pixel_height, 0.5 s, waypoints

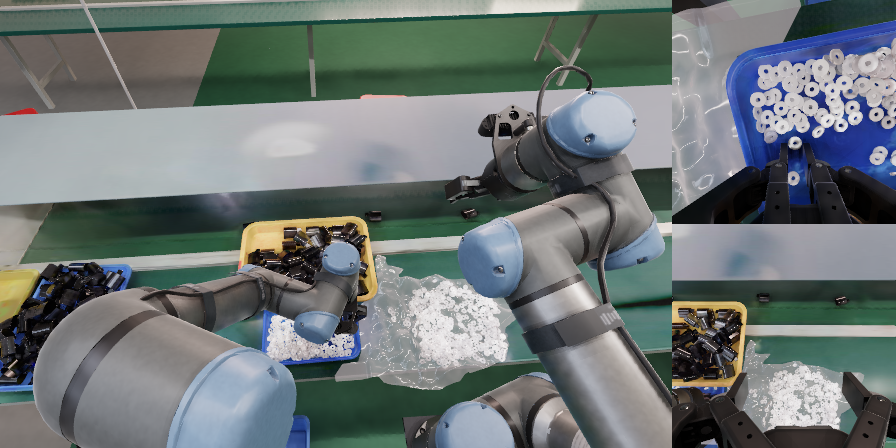R 265 495 478, -5 87 49, 100 1 9, 88. L 7 894 401, 0 100 0, -100 0 8, 16. Camera 908, 0 77 64, 100 1 0

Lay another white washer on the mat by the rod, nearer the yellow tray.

R474197413500500500501 L341324014500500501501
